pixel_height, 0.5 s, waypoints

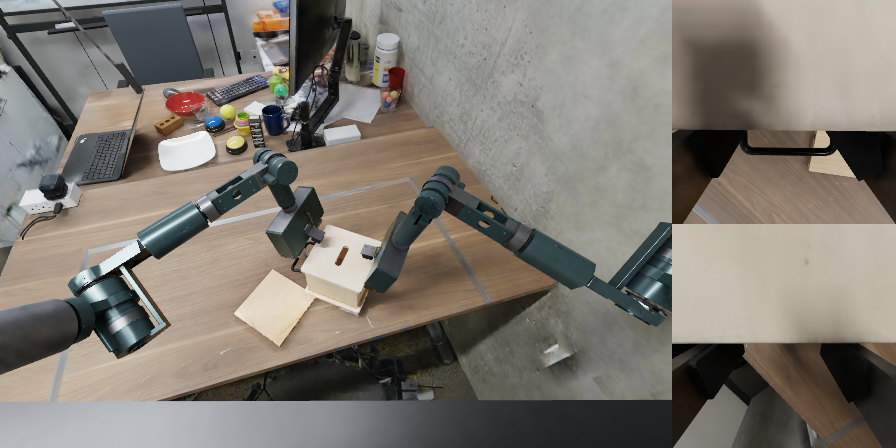R 92 668 369, -21 97 9, 41 0 91, 64. L -57 685 438, 28 95 -14, -40 -1 -92, 60. Base. Camera 791, 0 79 61, 100 0 0

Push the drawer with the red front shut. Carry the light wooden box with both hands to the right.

R384270118500496499499 L322252100500496500501 B500500500
